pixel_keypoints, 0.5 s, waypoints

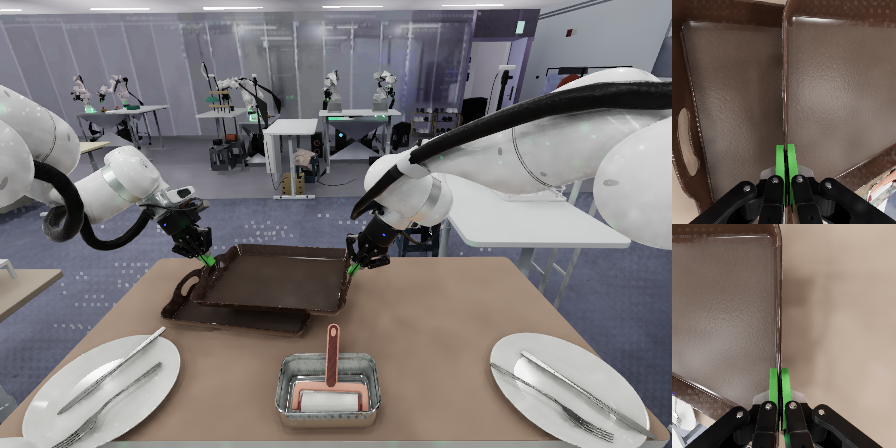R 45 119 814, -49 76 43, 86 50 11, 5. L -352 103 860, 50 81 32, 86 -41 -31, 4. Camera 573, -1 -90 -44

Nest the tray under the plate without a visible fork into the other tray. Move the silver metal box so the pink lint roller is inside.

R520519496494567499499572498 L327503507358554506353557504
